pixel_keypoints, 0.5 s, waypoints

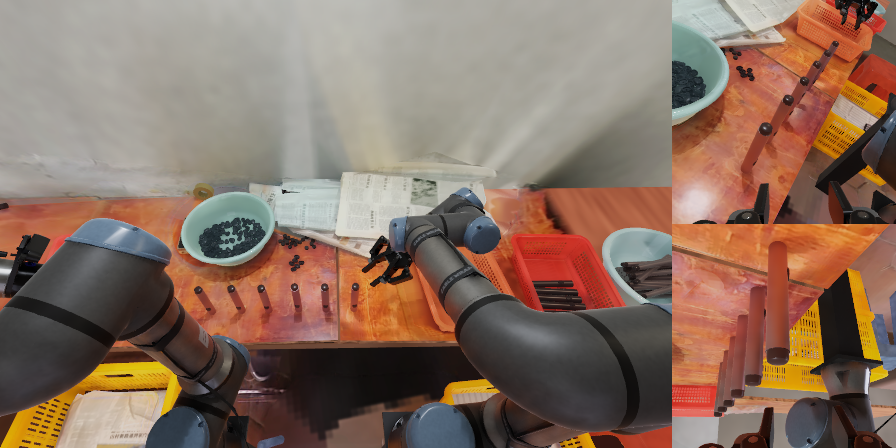R 90 137 878, -75 62 22, 41 70 -59, 43. L -525 152 777, 79 24 56, 45 40 -80, 44. Camera 964, 0 -64 -77

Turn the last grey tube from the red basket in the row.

R623563306574565375572599366 L209587500274609504276588497
